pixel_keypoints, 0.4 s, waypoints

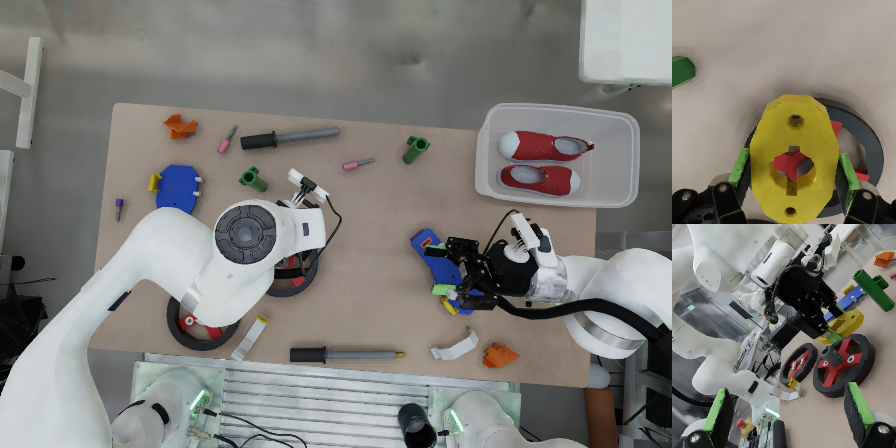R 165 80 606, -100 -8 0, 6 -67 74, 84. L -109 22 725, 0 5 100, 80 59 -3, 64. Camera 819, 0 -5 -100

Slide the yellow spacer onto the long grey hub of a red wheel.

L433549498451557499437534498
